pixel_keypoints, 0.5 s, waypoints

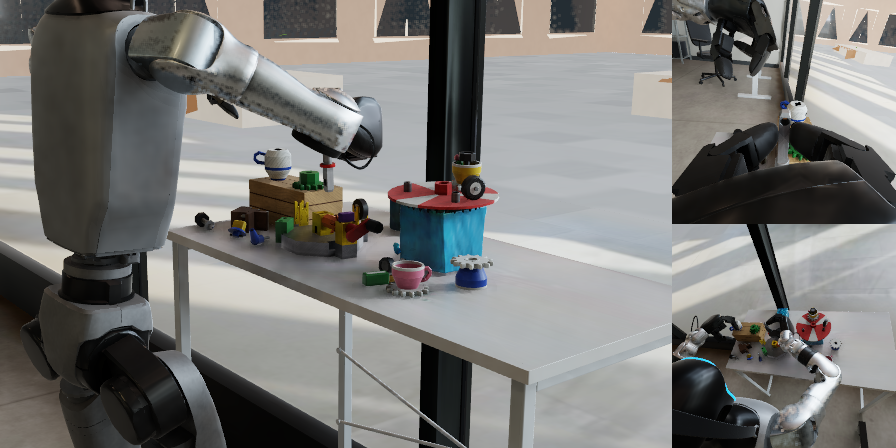R -12 -153 1458, -55 -12 83, 83 -23 52, 8, tips -24 73 122, -22 87 115, -53 38 50. L -137 -184 1522, 35 89 -29, 93 -31 17, 36, tips 22 60 122, 25 101 125, 50 39 48. Camera 372, 1 -97 -22

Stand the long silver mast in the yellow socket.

R534383504483379504493376502t500500500m500500500 L391235500433320500396337500t500500500i500500500
